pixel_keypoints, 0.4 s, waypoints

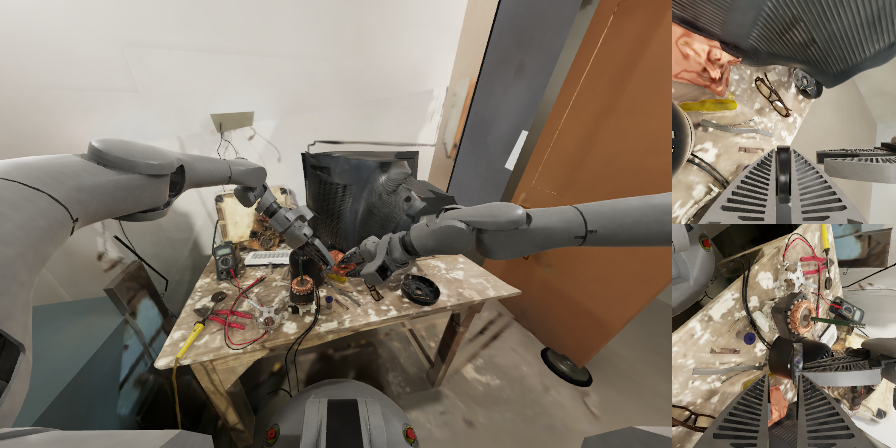R 28 139 609, -57 38 72, -63 -77 -9, 34. L -25 133 660, 68 70 21, 59 -36 -72, 15. Base. Camera 589, 1 -89 -45

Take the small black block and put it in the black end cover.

R527552485506576488494554484 L468525496495560501490563489 B500500500
